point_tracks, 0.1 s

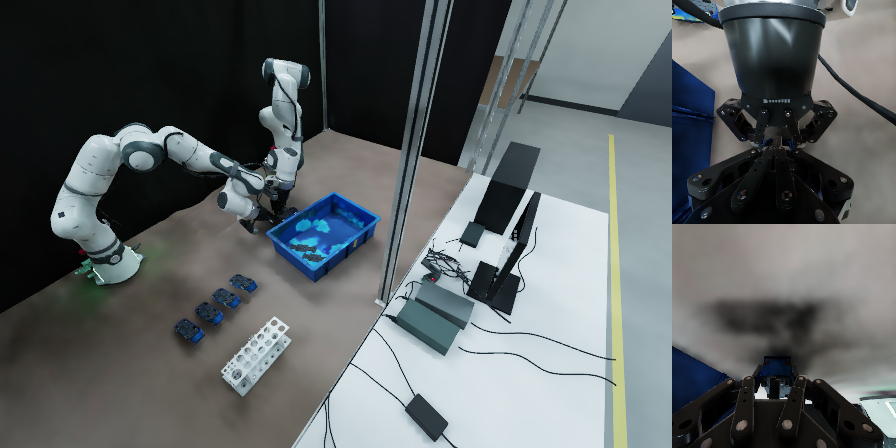R -295 -19 1514, 52 23 82, -66 -51 56, 49. L -301 -32 1493, -27 85 45, -66 -51 55, 0. Camera 1020, 0 -75 -67
0: (261.4, 214.2, 1.415)
1: (282.2, 223.7, 1.494)
2: (274.8, 216.9, 1.533)
10: (280.8, 196.5, 1.438)
11: (275.3, 216.6, 1.498)
12: (277.5, 218.6, 1.487)

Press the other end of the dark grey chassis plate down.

0: (261.3, 214.3, 1.415)
1: (280.0, 221.8, 1.505)
2: (277.0, 218.9, 1.522)
10: (280.9, 195.3, 1.433)
11: (274.9, 215.6, 1.491)
12: (277.1, 217.6, 1.480)
